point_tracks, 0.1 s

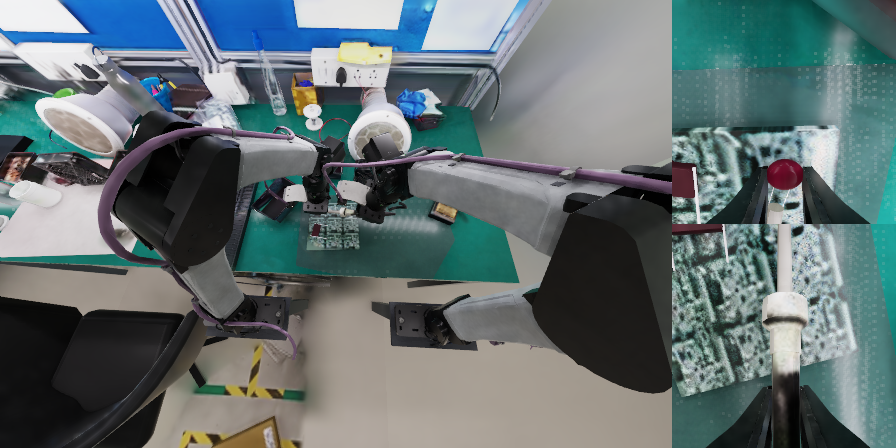R 71 -34 544, -30 26 92, 25 -91 34, 14. L -57 -49 603, -4 36 93, 5 -93 36, 18. Camera 563, -2 -35 -94
0: (382.1, 195.6, 0.433)
1: (359.2, 217.6, 0.538)
2: (361.7, 207.0, 0.549)
10: (315.8, 188.8, 0.491)
11: (318.6, 203.6, 0.610)
12: (317.6, 214.3, 0.596)

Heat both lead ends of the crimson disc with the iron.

0: (384.5, 192.8, 0.420)
1: (361.2, 213.5, 0.527)
2: (362.6, 207.3, 0.534)
10: (315.7, 188.9, 0.491)
11: (318.4, 206.1, 0.607)
12: (317.9, 211.7, 0.599)
